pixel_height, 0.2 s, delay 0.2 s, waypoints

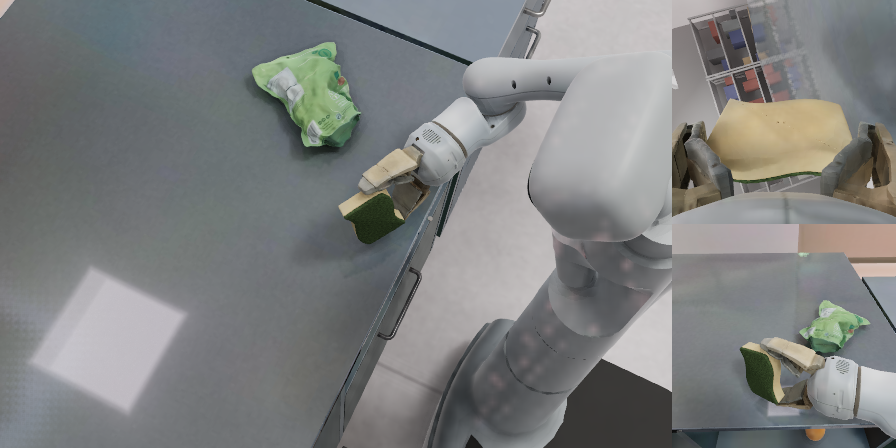R 65 1190 546, -73 19 -65, 31 95 -7, 108. Camera 1602, 0 92 40, 100 0 0

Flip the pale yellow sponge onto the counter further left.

R374212413441515447460
